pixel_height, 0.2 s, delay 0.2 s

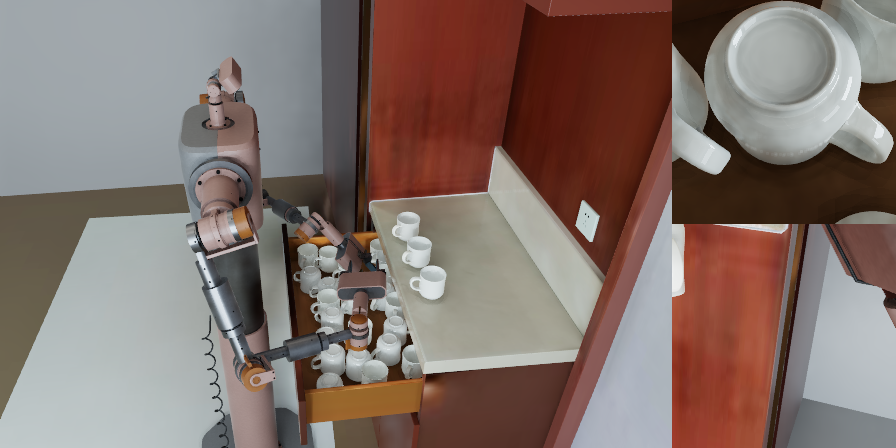R 90 1173 1486, 9 9 99, -99 13 8, 78. L 123 1319 1606, 63 77 -10, -16 1 -99, 78. Camera 1440, 0 56 83, 100 0 0

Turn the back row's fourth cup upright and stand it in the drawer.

R364264267500500500500 L376281102500497500499
